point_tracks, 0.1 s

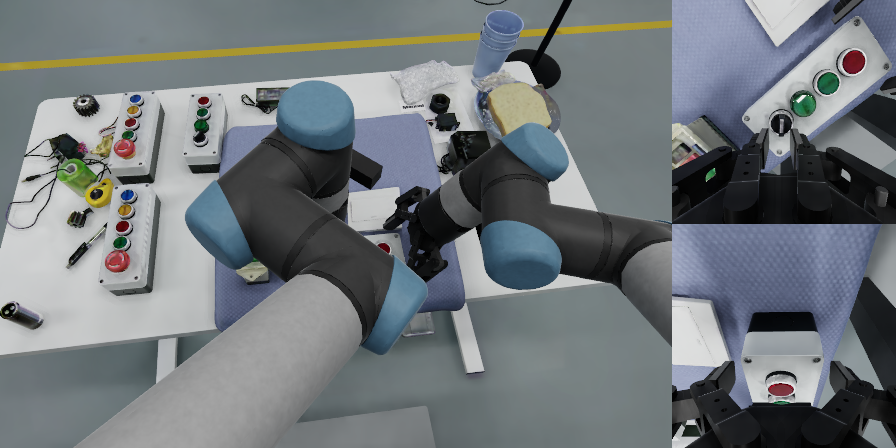R 97 44 721, -50 46 74, 11 88 -47, 85. L -25 33 667, -2 49 87, 81 52 -27, 21. Camera 769, 1 -47 -88
0: (442.6, 216.9, 0.633)
1: (388.6, 223.1, 0.745)
2: (399.2, 279.7, 0.696)
10: (319.0, 204.6, 0.562)
11: (330.7, 252.3, 0.661)
12: (309.4, 238.3, 0.672)

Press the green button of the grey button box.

0: (434.6, 196.9, 0.609)
1: (380.2, 206.3, 0.722)
2: (390.5, 263.7, 0.673)
10: (289.2, 183.4, 0.560)
11: (299.1, 241.2, 0.651)
12: (286.9, 237.3, 0.655)
